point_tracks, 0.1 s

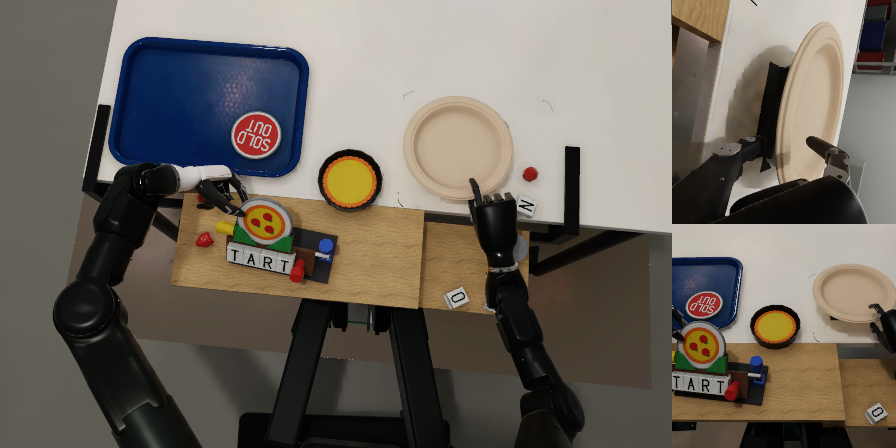R 274 -67 1204, -22 -68 70, -14 -69 -71, 38, tips 0 96 184, 1 148 181, -8 100 123, -30 101 120, -51 110 120. L -174 -23 1146, 72 61 33, 15 -61 78, 18, tips 12 113 182, 12 147 184, 14 106 127, 37 110 123, 59 116 121. Camera 1233, 0 -22 -98
0: (495.9, 231.6, 1.120)
1: (471.3, 201.0, 1.225)
2: (471.9, 180.1, 1.183)
3: (0.000, 0.096, 0.184)
4: (0.001, 0.148, 0.181)
5: (-0.008, 0.100, 0.123)
6: (-0.030, 0.101, 0.120)
7: (-0.051, 0.110, 0.120)
10: (195.6, 172.5, 1.106)
11: (248.3, 206.3, 1.161)
12: (242.9, 218.1, 1.131)
13: (0.012, 0.113, 0.182)
14: (0.012, 0.147, 0.184)
15: (0.014, 0.106, 0.127)
16: (0.037, 0.110, 0.123)
17: (0.059, 0.116, 0.121)

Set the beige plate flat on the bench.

0: (495.2, 231.8, 1.121)
1: (470.6, 194.3, 1.211)
2: (470.8, 187.1, 1.197)
3: (0.000, 0.109, 0.179)
4: (0.002, 0.128, 0.175)
10: (195.6, 172.5, 1.106)
11: (248.7, 205.3, 1.164)
12: (242.5, 219.1, 1.128)
14: (0.012, 0.146, 0.184)
